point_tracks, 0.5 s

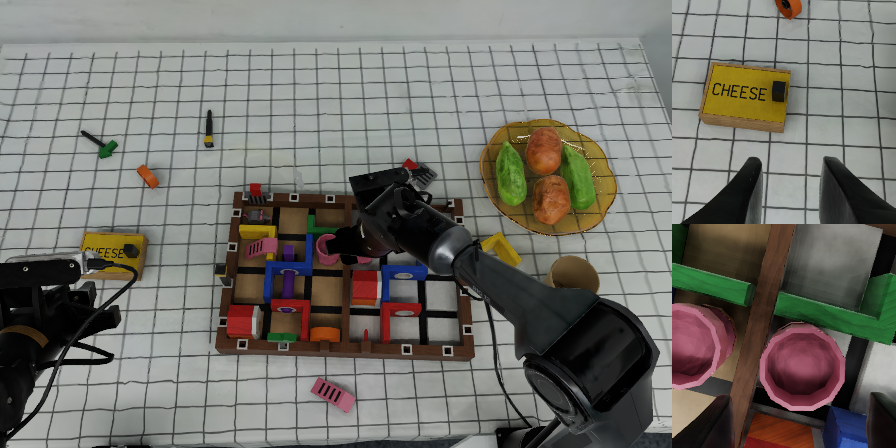R 49 34 830, -8 20 98, 97 -21 13, 54. L -322 86 649, -6 -30 95, 100 -6 5, 23. Camera 866, 2 -42 -91
0: (379.4, 231.0, 0.713)
1: (344.5, 250.3, 0.825)
2: (389.3, 240.4, 0.834)
10: (29.6, 343.3, 0.535)
11: (95.1, 292.1, 0.650)
12: (59.7, 294.5, 0.648)

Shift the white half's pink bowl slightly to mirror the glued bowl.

0: (379.5, 229.6, 0.713)
1: (343.9, 247.2, 0.826)
2: (389.1, 236.8, 0.835)
10: (29.5, 343.6, 0.535)
11: (94.8, 292.1, 0.650)
12: (59.8, 294.6, 0.648)
